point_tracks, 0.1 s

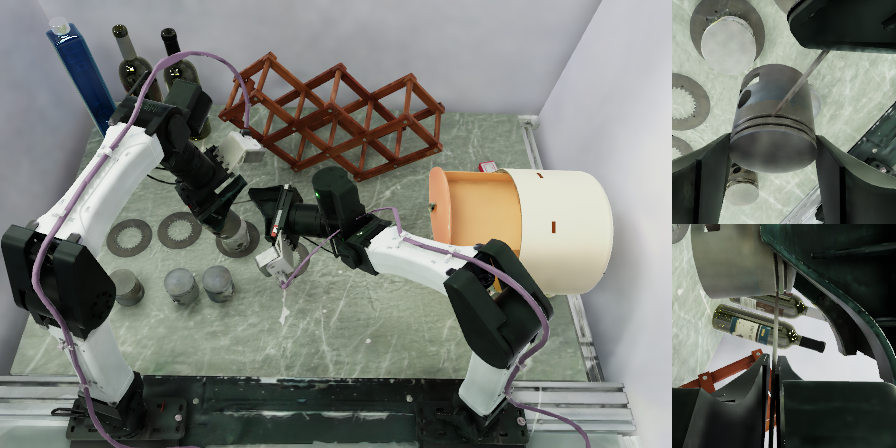R -147 -47 879, -95 -8 31, -24 -45 -86, 2. L -223 -21 881, 33 42 84, 56 63 -53, 57. Camera 944, 4 -52 -85
0: (316.7, 202.6, 0.842)
1: (257.2, 201.1, 0.889)
2: (252.5, 195.1, 0.869)
10: (173.0, 179.5, 0.780)
11: (222.9, 225.9, 0.860)
12: (204.7, 199.6, 0.902)

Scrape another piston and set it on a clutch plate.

0: (317.2, 204.4, 0.844)
1: (257.7, 203.5, 0.891)
2: (253.4, 198.0, 0.873)
10: (173.6, 179.8, 0.792)
11: (220.1, 215.2, 0.885)
12: (206.1, 209.5, 0.902)
